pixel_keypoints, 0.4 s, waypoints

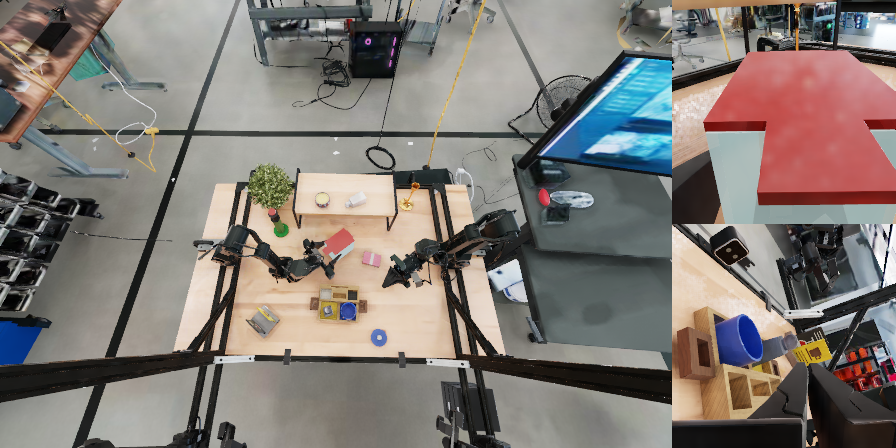R 175 217 900, -79 60 -13, -33 -60 -73, 0. L -12 99 1012, 78 -50 38, 62 71 -33, 70. Camera 1037, 0 -42 -91

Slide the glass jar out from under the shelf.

R574559500549592500548589500 L470566498502559492492534491
